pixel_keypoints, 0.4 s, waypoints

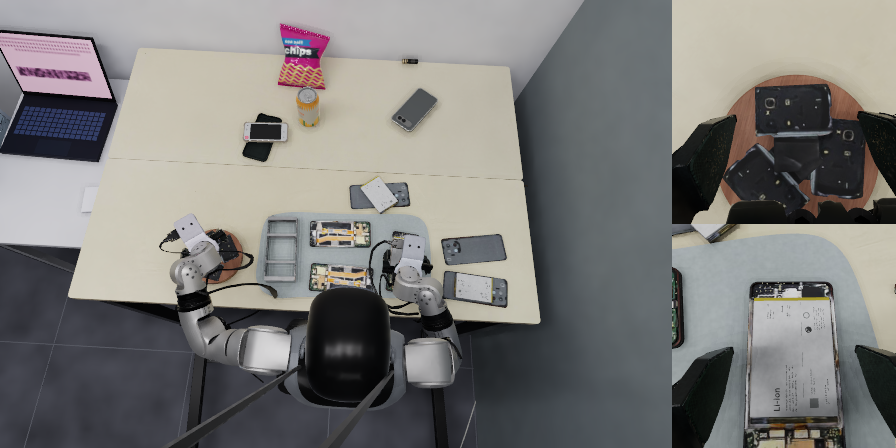R 177 79 1008, 11 -38 92, 99 15 -5, 80. L -330 45 986, -33 -17 93, 83 -51 21, 81. Camera 1009, 1 -34 -94

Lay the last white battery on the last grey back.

R571583507551543506586552507 L370544500387510501349544499
